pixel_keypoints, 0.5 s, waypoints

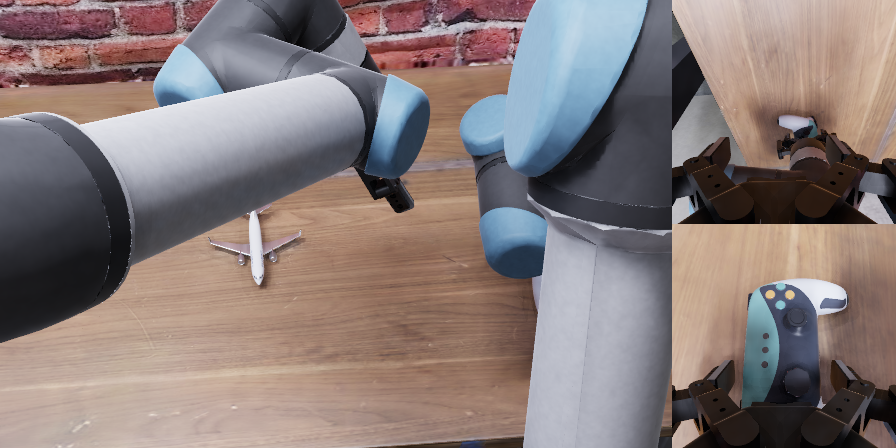R 310 54 1092, 49 56 67, 16 69 -70, 85. L 71 -52 899, 48 63 61, 3 -70 71, 85. Camera 845, 0 -71 -70

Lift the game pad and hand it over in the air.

R707489504721522505751613502 L517307500566379501575475502
